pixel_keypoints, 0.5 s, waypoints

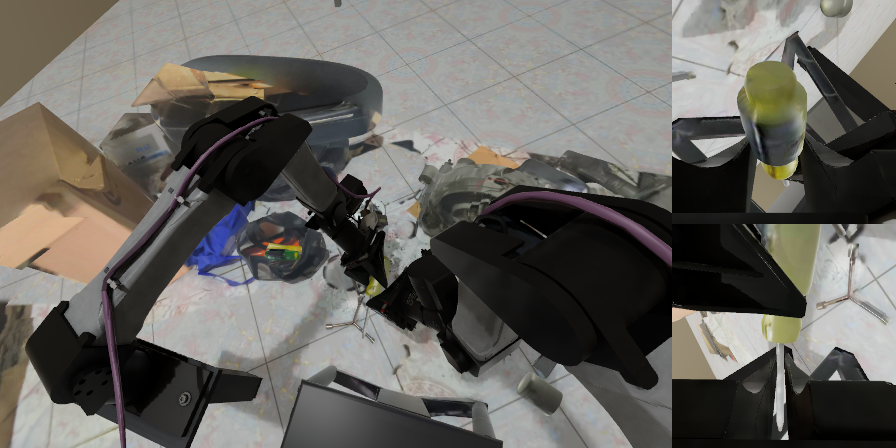R 78 160 614, -45 -7 89, 68 62 39, 6. L 92 128 659, 70 67 24, 59 -36 -72, 34. Camera 821, -15 -48 -86

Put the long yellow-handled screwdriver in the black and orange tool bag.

R577649500535613502542621498 L506531499546582523540584486
